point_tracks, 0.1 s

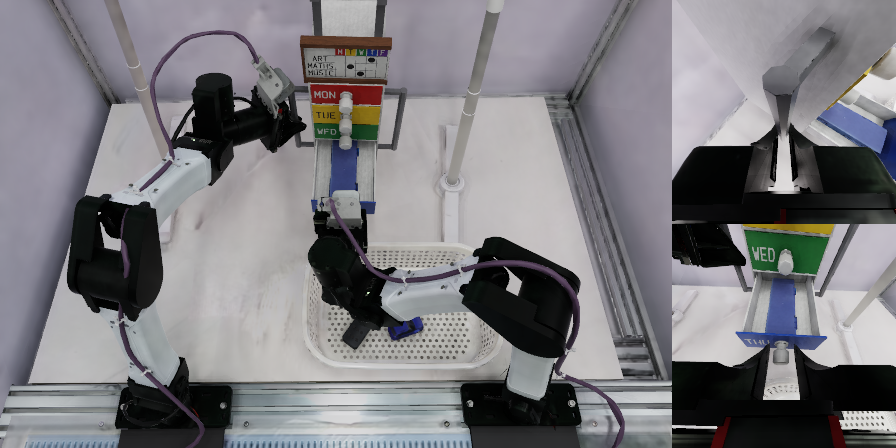R 14 -20 928, 3 -81 59, 100 -1 -6, 36. L -72 -198 963, 80 -37 48, 56 76 -34, 12. Camera 944, -2 -51 -86
0: (341.9, 269.0, 0.857)
1: (328.3, 213.3, 0.929)
2: (358.7, 213.0, 0.926)
10: (243.3, 139.3, 0.906)
11: (302.9, 127.2, 0.958)
12: (294.0, 115.6, 0.969)

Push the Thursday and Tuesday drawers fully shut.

0: (340.9, 235.6, 0.870)
1: (327.8, 181.6, 0.939)
2: (357.8, 181.9, 0.936)
10: (242.6, 147.4, 0.891)
11: (303.1, 137.5, 0.945)
12: (298.1, 130.5, 0.953)
